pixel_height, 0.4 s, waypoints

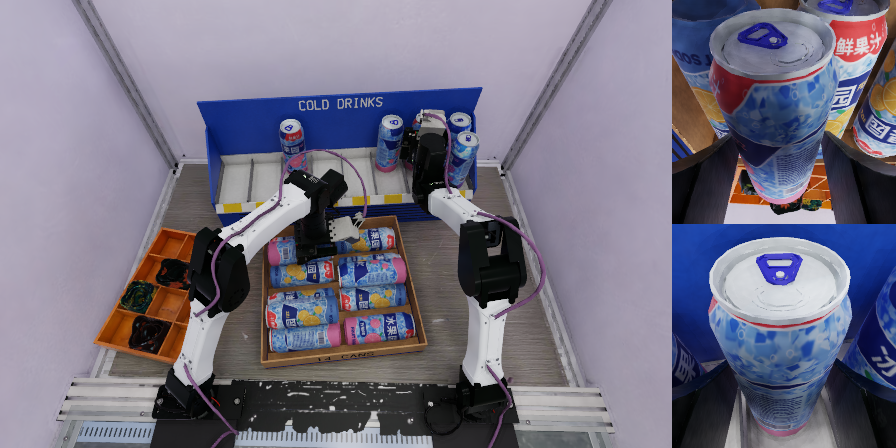R 229 680 732, 13 8 99, 99 -2 -13, 65. L -97 789 447, 1 100 0, 10 0 -99, 64. Camera 892, -1 83 56, 100 2 0

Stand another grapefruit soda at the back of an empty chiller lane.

R419150181495500499515 L305246112505499499460
